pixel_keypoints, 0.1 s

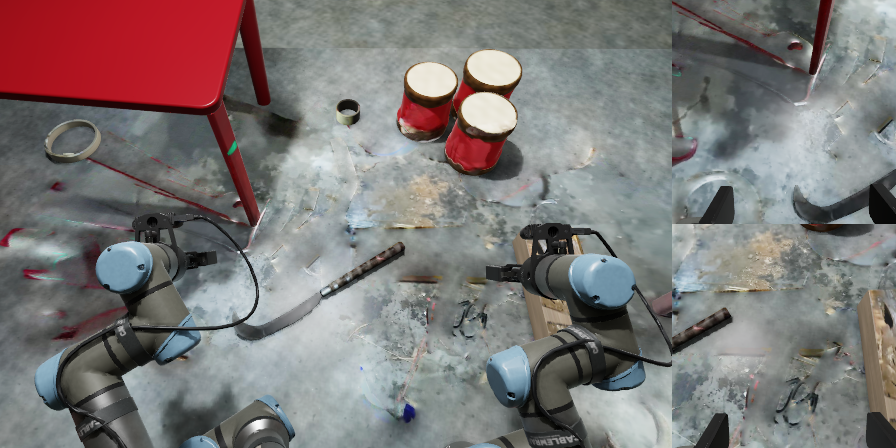R 374 98 914, 0 4 100, 100 0 0, 88. L -323 79 945, -2 3 100, 99 -13 3, 88. Camera 1260, -1 -50 -87

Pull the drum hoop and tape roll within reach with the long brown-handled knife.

L368555542401541541355564531
